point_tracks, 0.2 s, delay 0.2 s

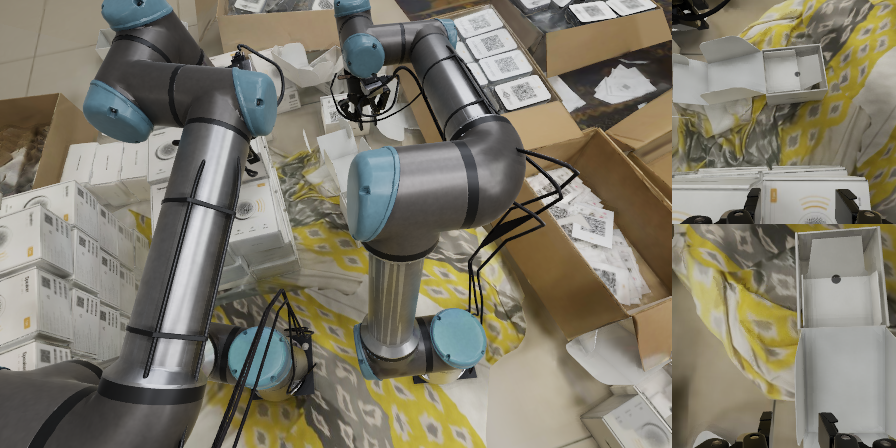R 86 -278 983, 17 57 81, -94 35 -4, 36. L -170 -153 719, 27 39 88, 24 86 -46, 56. Camera 973, -2 -46 -89
0: (362.4, 84.2, 0.887)
1: (376.9, 119.3, 0.985)
2: (357.8, 126.2, 0.982)
10: (217.8, 107.1, 0.614)
11: (254.0, 162.4, 0.702)
12: (248.9, 133.6, 0.737)

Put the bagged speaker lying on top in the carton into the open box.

0: (413.9, 65.2, 0.874)
1: (434.2, 93.0, 0.966)
2: (415.1, 104.3, 0.978)
10: (217.7, 107.1, 0.614)
11: (254.1, 162.3, 0.702)
12: (248.9, 133.6, 0.737)
